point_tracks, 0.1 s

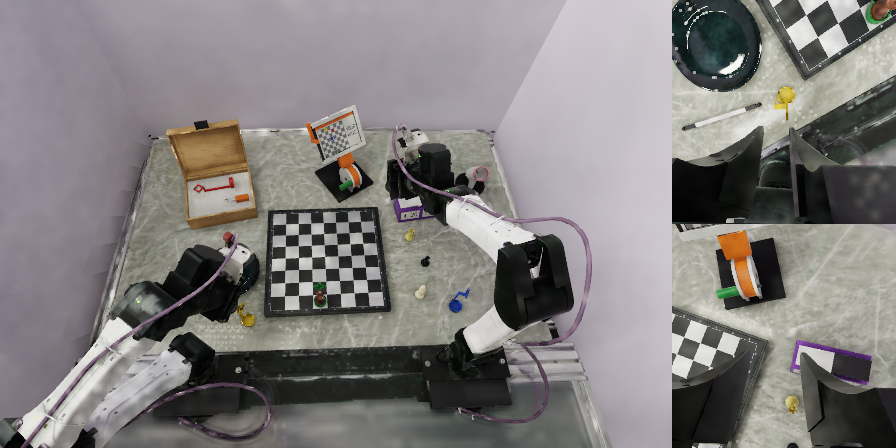R 161 -111 993, -33 -39 86, 93 -29 23, 52. L -233 169 828, 25 3 97, 86 45 -24, 25. Camera 953, 2 -52 -86
0: (422.2, 196.8, 0.890)
1: (385.6, 185.2, 0.985)
2: (410.2, 177.8, 1.001)
10: (195.0, 312.6, 0.712)
11: (237.1, 307.0, 0.822)
12: (220.6, 296.7, 0.833)

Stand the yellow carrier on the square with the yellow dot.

0: (422.2, 196.8, 0.890)
1: (385.6, 185.3, 0.985)
2: (410.2, 177.9, 1.001)
10: (192.5, 315.9, 0.700)
11: (234.7, 312.5, 0.810)
12: (218.4, 302.2, 0.822)
